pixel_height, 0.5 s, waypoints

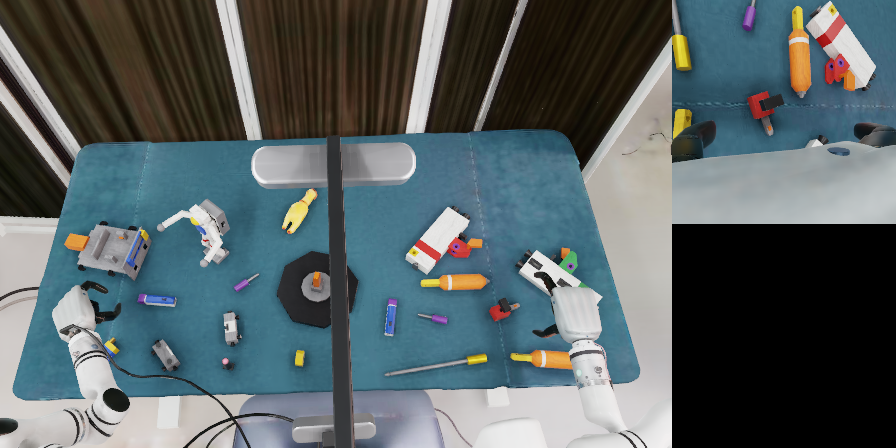R 416 1078 415, -45 78 43, 2 -48 88, 106, tips -15 67 144, -23 161 147, -24 69 86, -40 74 74, -55 78 62. L -494 1104 439, 33 75 57, -71 -20 68, 35, tips -12 93 123, 3 125 151, 10 72 83, 28 75 80, 45 79 71. Camera 1238, -1 87 49, 100 1 0

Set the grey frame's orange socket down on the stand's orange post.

R538304160500500500499 L114274095503447468495t500501499i500499500
